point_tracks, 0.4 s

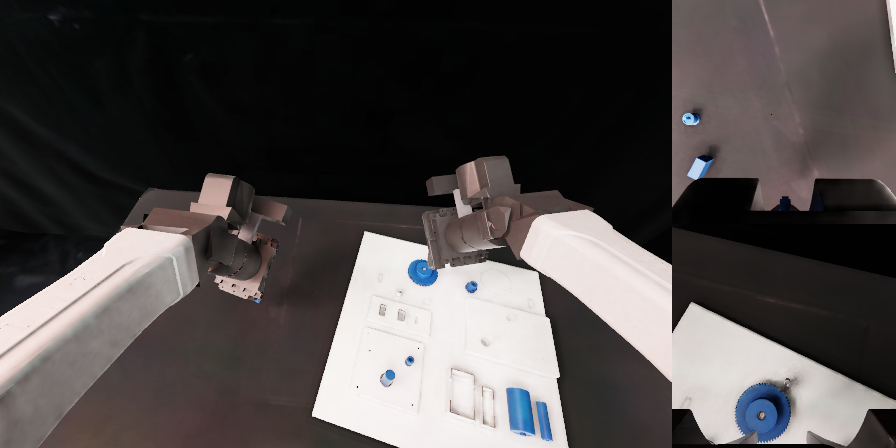R 208 77 564, -9 17 98, 99 -13 11, 42. L -143 125 517, 14 29 95, 93 28 -22, 6. Camera 550, 2 -63 -78
0: (476.8, 260.7, 0.446)
1: (426.9, 265.7, 0.561)
2: (456.9, 261.2, 0.567)
10: (222.3, 288.2, 0.404)
11: (263.1, 295.7, 0.514)
12: (250.3, 290.9, 0.520)

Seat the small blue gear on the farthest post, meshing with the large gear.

0: (519.9, 271.1, 0.421)
1: (461.4, 269.2, 0.539)
2: (491.4, 268.2, 0.542)
10: (260.7, 287.0, 0.390)
11: (291.3, 292.2, 0.503)
12: (280.9, 288.9, 0.507)
